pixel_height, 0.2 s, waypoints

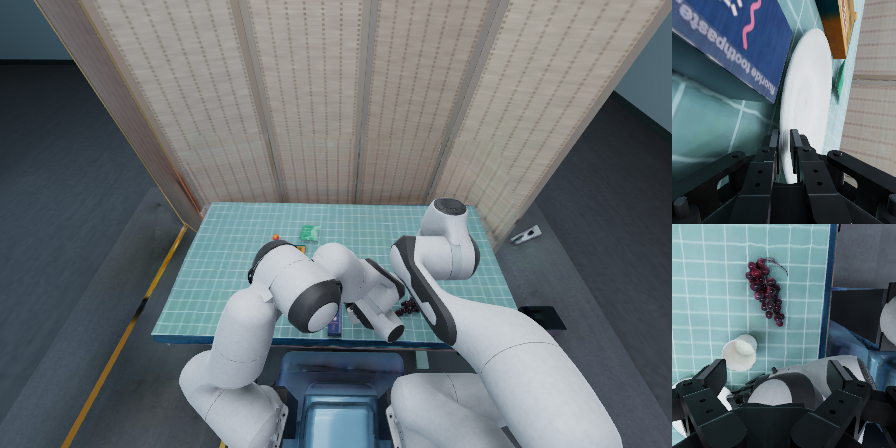R 249 766 397, 0 100 -2, 0 -2 -100, 85. L 50 1033 511, -42 49 77, -23 -87 43, 10. Camera 1061, 0 78 63, 100 0 0

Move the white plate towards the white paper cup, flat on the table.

L348283028500499501507
